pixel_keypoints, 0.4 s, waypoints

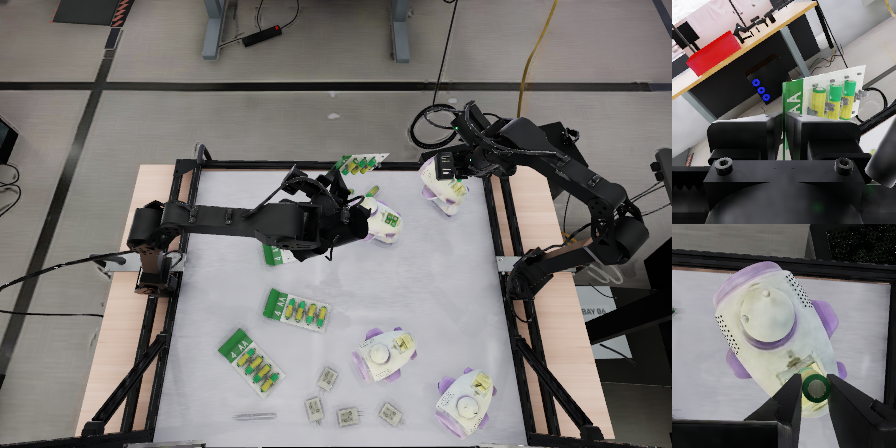R 315 -128 975, -2 8 100, 100 -7 2, 13. L -2 -110 828, 20 -78 59, 84 45 31, 1. Camera 1031, 1 -42 -91

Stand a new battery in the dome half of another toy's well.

R646406504624423504632423503 L486487500502424499496418501
